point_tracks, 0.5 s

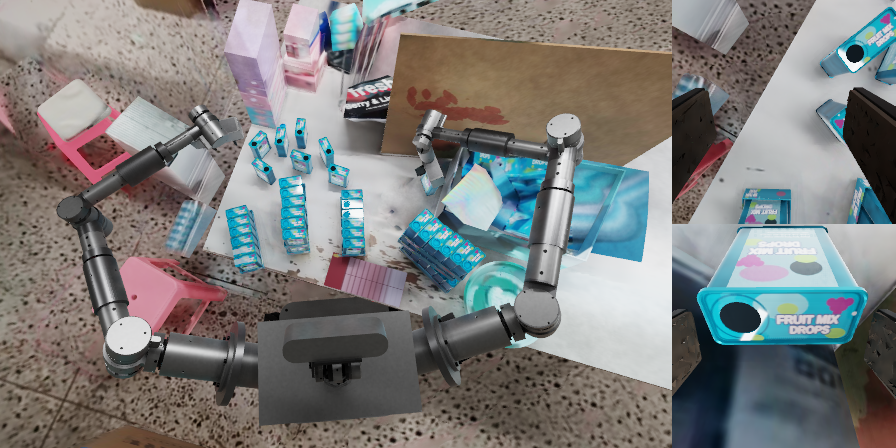R 348 -179 1333, 36 17 92, -28 -92 28, 78. L -367 -265 1244, -8 4 100, 96 -25 8, 61. Camera 1340, 0 -30 -96
0: (430.2, 162.4, 1.223)
1: (439.6, 185.6, 1.319)
2: (429.7, 161.2, 1.347)
10: (215.9, 133.4, 1.124)
11: (236.8, 140.6, 1.247)
12: (212.5, 146.4, 1.240)

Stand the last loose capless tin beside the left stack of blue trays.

0: (429.8, 163.2, 1.228)
1: (439.2, 186.3, 1.325)
2: (429.5, 162.0, 1.352)
10: (215.9, 133.3, 1.124)
11: (236.7, 140.5, 1.247)
12: (212.6, 146.3, 1.240)
